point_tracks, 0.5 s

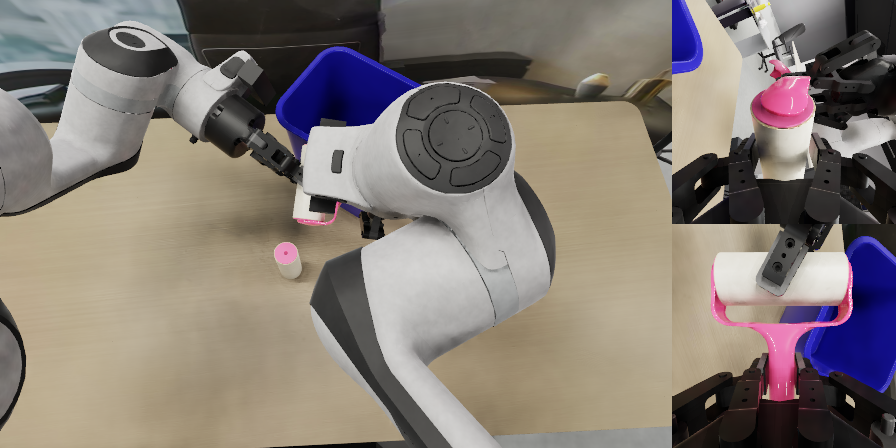R 44 -45 592, -8 2 100, 13 -99 3, 21. L -33 -54 606, 80 60 -6, -5 -4 -100, 45. Camera 862, 0 -37 -93
0: (386.9, 179.2, 0.473)
1: (367.6, 205.5, 0.592)
2: (371.5, 174.7, 0.593)
10: (242.3, 132.1, 0.613)
11: (309.3, 181.1, 0.574)
12: (314.1, 187.3, 0.639)

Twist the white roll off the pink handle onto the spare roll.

0: (388.7, 161.7, 0.473)
1: (370.1, 183.7, 0.592)
2: (372.0, 168.5, 0.593)
10: (241.4, 145.0, 0.614)
11: (309.7, 197.1, 0.597)
12: (311.2, 198.5, 0.617)
